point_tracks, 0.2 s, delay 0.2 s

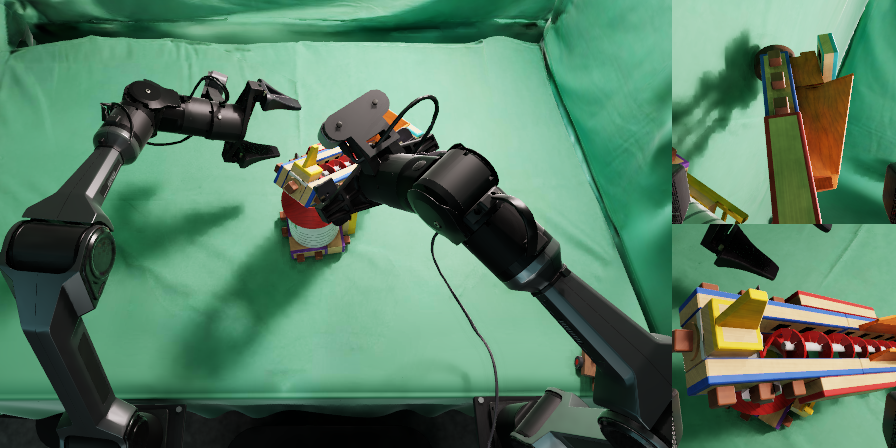R 20 -66 638, -38 -16 91, 79 -56 24, 90. L -90 -157 818, 83 0 55, 41 -67 -62, 90. Camera 851, 1 -38 -92
0: (398.4, 179.4, 0.529)
1: (317.1, 195.8, 0.625)
2: (385.0, 149.7, 0.651)
10: (209.9, 119.9, 0.752)
11: (293.2, 100.6, 0.784)
12: (270.2, 153.5, 0.852)

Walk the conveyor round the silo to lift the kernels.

done
